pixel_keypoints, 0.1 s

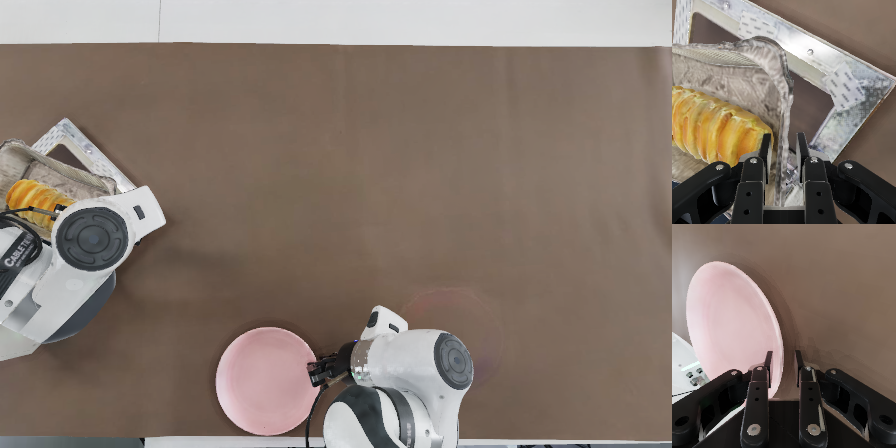R -32 268 821, -54 28 80, 78 -20 59, 26. L -420 -1 768, -46 -4 89, 83 34 45, 24. Camera 874, 0 -11 -99

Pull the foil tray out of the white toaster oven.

R516706505472714507489702503 L267501516282502516253488513
